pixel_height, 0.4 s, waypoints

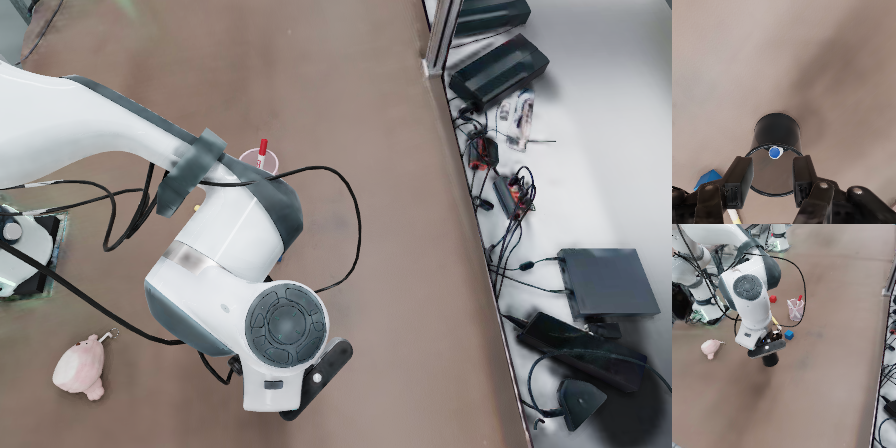R -114 706 156, -20 96 19, -68 0 -73, 34. Camera 863, 0 89 45, 100 0 0

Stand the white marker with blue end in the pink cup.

R265334116500500500499
